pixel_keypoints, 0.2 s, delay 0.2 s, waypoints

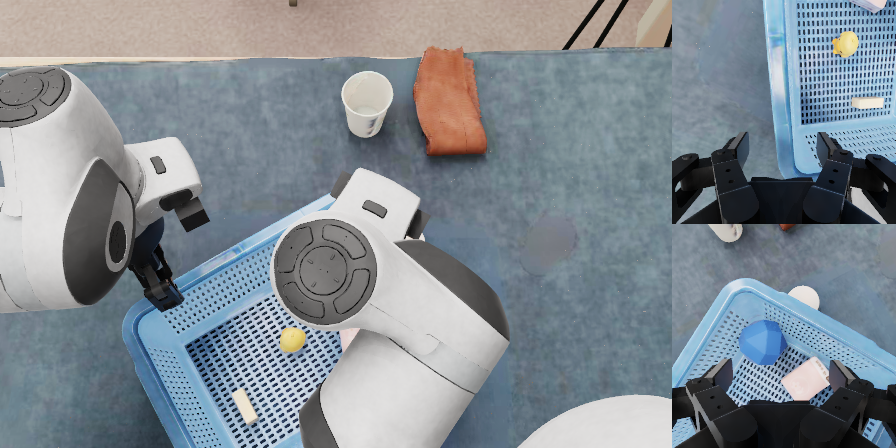R 25 50 760, 10 6 99, 88 46 -12, 85. L -201 58 777, 8 47 88, 46 77 -45, 60. Camera 891, 0 -35 -94

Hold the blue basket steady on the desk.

R489571546460543538543591539 L299524541347634533321553535
